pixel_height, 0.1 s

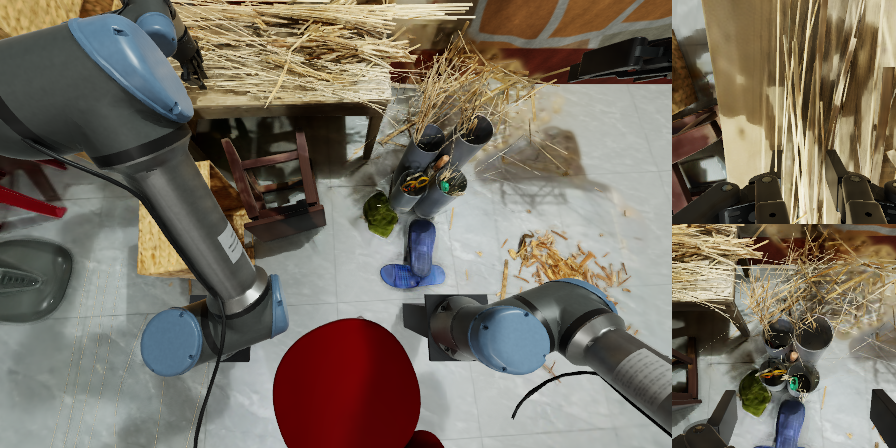R 371 324 295, -2 86 51, 100 2 2, 88. L -406 739 638, 1 100 -1, 0 1 100, 31. Camera 1183, 1 97 24, 100 -1 0

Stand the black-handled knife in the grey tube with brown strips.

R603074859 L204083438500500500470
